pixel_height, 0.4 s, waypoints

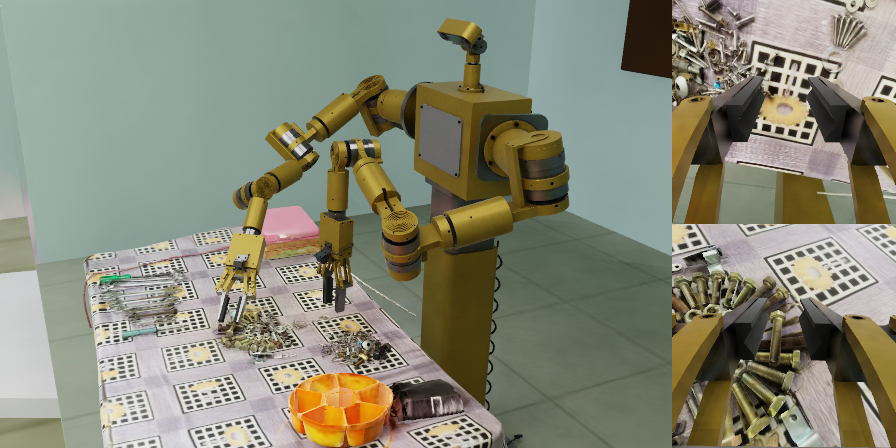R -261 822 1584, -16 64 -75, -98 -6 17, 29. L -6 789 1597, -3 100 -1, -57 -1 82, 39. Camera 867, 0 34 94, 100 0 0

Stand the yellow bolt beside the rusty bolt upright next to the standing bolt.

R230318043500501499493 L334303078500500500499
